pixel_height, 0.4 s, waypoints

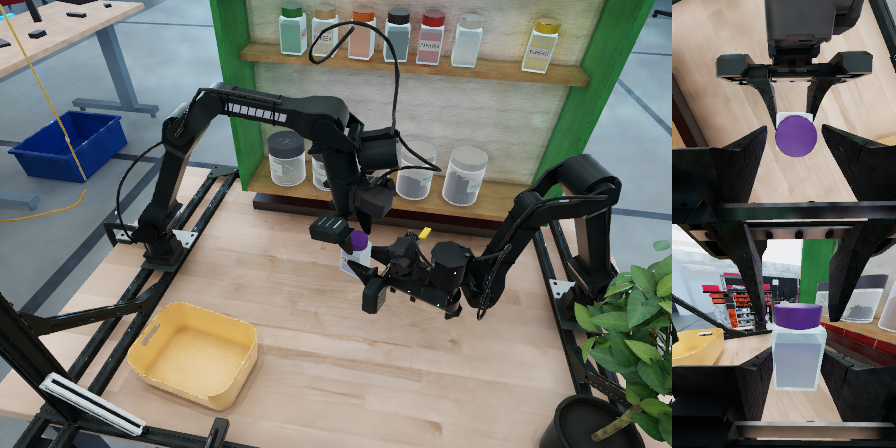R 54 580 559, -84 4 55, 55 0 84, 44. L 48 534 564, 23 96 -15, -54 0 -84, 63. Camera 717, 1 66 75, 100 -1 0

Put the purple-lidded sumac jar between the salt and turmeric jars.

R359257137500500500481 L356234194500500500503
